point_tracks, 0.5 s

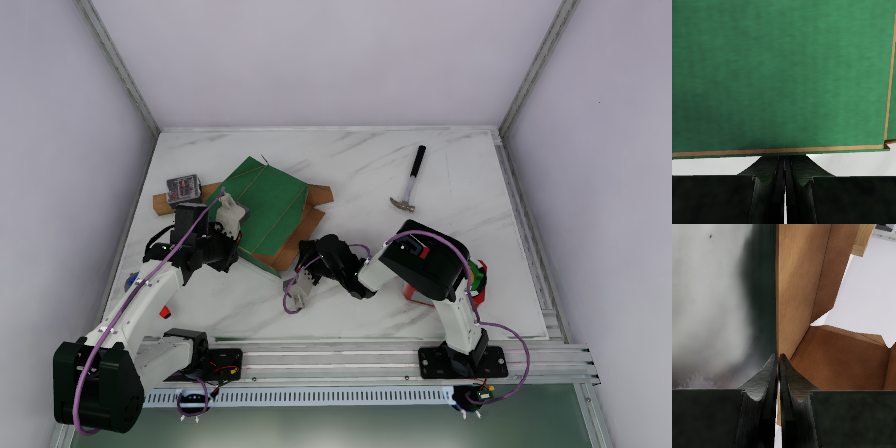R -93 60 1051, -76 -14 64, -41 -65 -64, 3. L -247 79 953, 35 -6 93, 86 43 -29, 0. Camera 960, 0 -51 -86
0: (335.1, 254.8, 0.974)
1: (303.6, 248.7, 1.058)
2: (299.7, 243.5, 1.043)
10: (202.5, 264.1, 0.841)
11: (238.6, 258.1, 0.950)
12: (232.2, 254.4, 0.956)

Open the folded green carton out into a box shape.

0: (335.2, 257.8, 0.976)
1: (303.8, 252.4, 1.060)
2: (300.2, 247.8, 1.048)
10: (204.8, 252.6, 0.837)
11: (240.6, 244.0, 0.945)
12: (234.1, 240.3, 0.950)
